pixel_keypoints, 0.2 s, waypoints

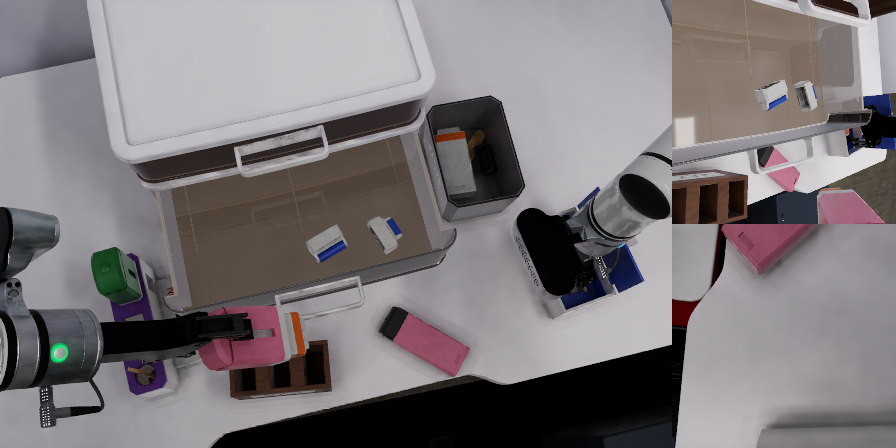R 289 49 944, 0 28 96, -34 -90 26, 54. L -103 102 665, 69 6 72, 69 -33 -64, 33. Camera 978, 0 -28 -96

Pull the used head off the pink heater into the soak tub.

R756515485735589487713515486 L270677500396662516383669484
